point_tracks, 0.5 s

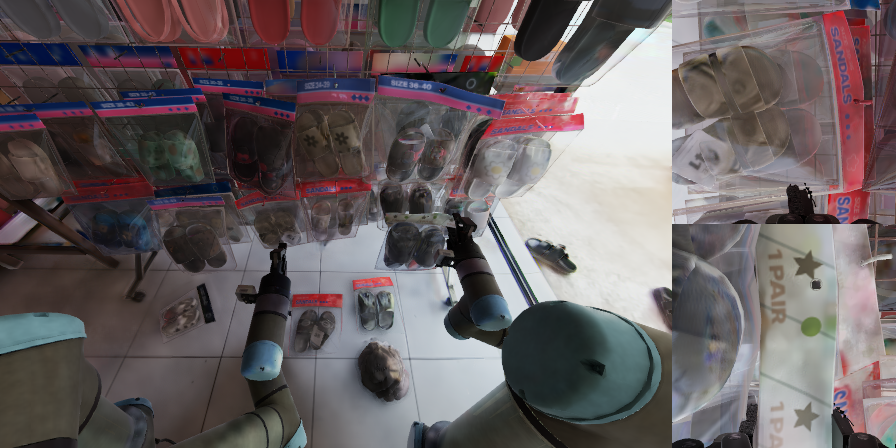R 369 -8 735, 9 -70 71, 4 -71 -70, 43. L -155 66 679, -4 -68 73, 2 -73 -68, 0. Camera 1150, 2 -62 -79
0: (465.4, 251.5, 0.650)
1: (450.0, 228.6, 0.757)
2: (457.9, 214.0, 0.713)
10: (276.3, 282.8, 0.591)
11: (282.0, 244.5, 0.672)
12: (283.0, 249.1, 0.686)

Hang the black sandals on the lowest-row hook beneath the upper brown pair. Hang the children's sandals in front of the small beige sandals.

0: (461.3, 243.7, 0.637)
1: (448.9, 216.1, 0.729)
2: (451.8, 210.6, 0.712)
10: (281.8, 273.6, 0.585)
11: (286.1, 235.9, 0.665)
12: (287.1, 240.6, 0.679)
